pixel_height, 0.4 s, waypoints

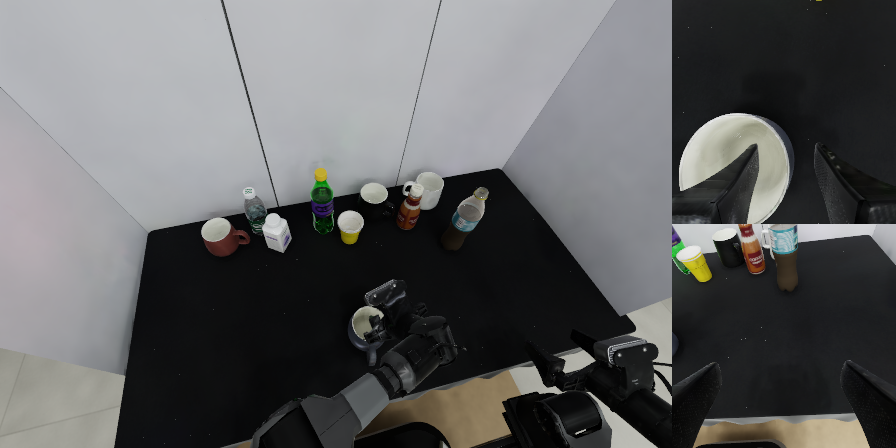R 410 573 124, -22 58 78, 97 9 20, 100. L 109 676 206, -23 86 45, 89 0 46, 45. Camera 758, 0 82 57, 100 0 0

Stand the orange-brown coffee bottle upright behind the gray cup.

R539310199475507498489 L385315124499523499501
